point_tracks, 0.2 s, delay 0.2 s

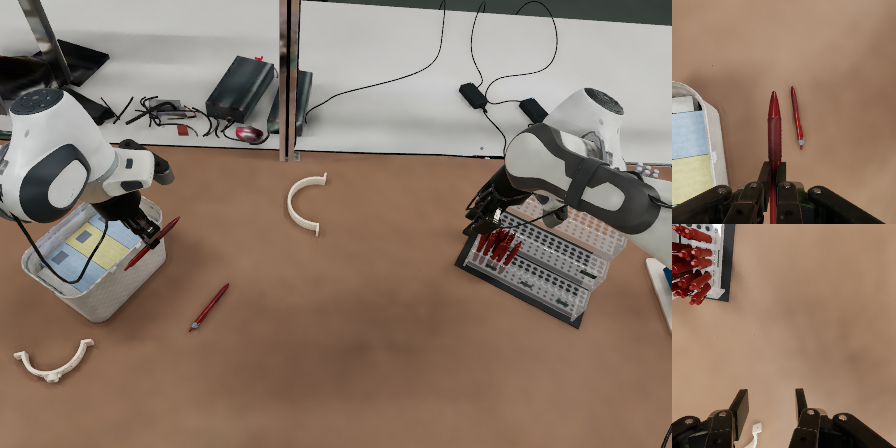R 273 0 1044, -38 55 75, -29 70 -66, 43. L -350 31 976, 15 56 81, 78 44 -45, 9. Camera 1097, 9 -57 -82
0: (508.4, 188.4, 0.955)
1: (472.8, 213.2, 1.065)
2: (469.2, 235.1, 1.024)
10: (119.5, 202.3, 0.879)
11: (155.4, 243.7, 0.970)
12: (146.1, 236.9, 0.983)

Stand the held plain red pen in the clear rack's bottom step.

0: (493.5, 194.5, 0.932)
1: (452.0, 217.1, 1.038)
2: (450.3, 240.7, 0.995)
10: (136.4, 204.9, 0.881)
11: (176.4, 241.1, 0.974)
12: (167.6, 240.2, 0.981)
